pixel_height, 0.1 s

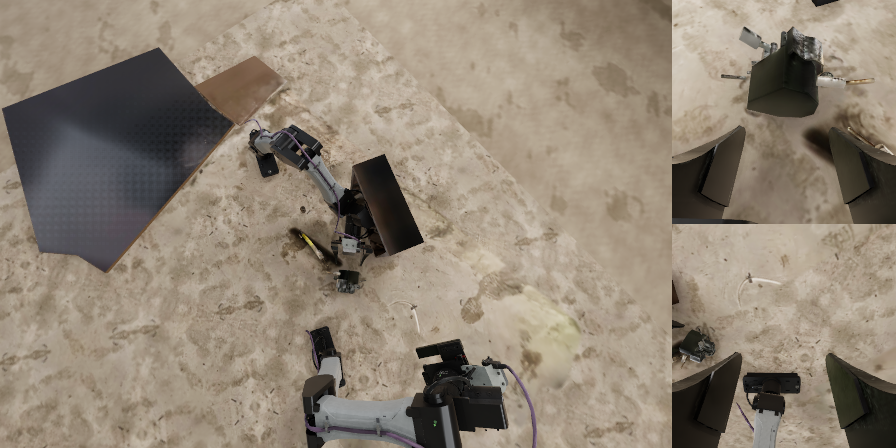R 247 751 -193, 45 88 16, 33 1 -94, 87. L 46 1032 84, -10 32 -94, -100 -3 9, 86. Camera 1070, 0 98 21, 100 0 0

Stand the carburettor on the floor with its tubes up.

R437367319 L350268034502498499501
